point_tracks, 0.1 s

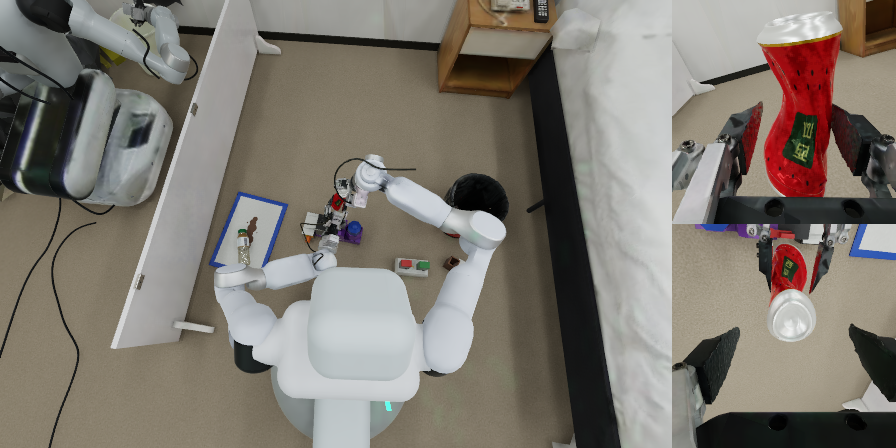R 42 -133 1231, -22 4 97, -95 -22 -21, 83. L 13 -110 1330, 20 -89 40, 94 28 16, 53. Camera 1491, 0 -32 -95
0: (355.3, 185.1, 1.114)
1: (359.0, 193.3, 1.241)
2: (334.2, 186.9, 1.220)
10: (333.4, 223.2, 1.282)
11: (347.2, 200.5, 1.336)
12: (331.0, 195.4, 1.324)

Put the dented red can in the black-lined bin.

0: (355.4, 185.1, 1.114)
1: (359.2, 193.3, 1.241)
2: (334.1, 186.7, 1.220)
10: (333.8, 223.2, 1.282)
11: (343.3, 199.1, 1.333)
12: (336.1, 196.8, 1.327)
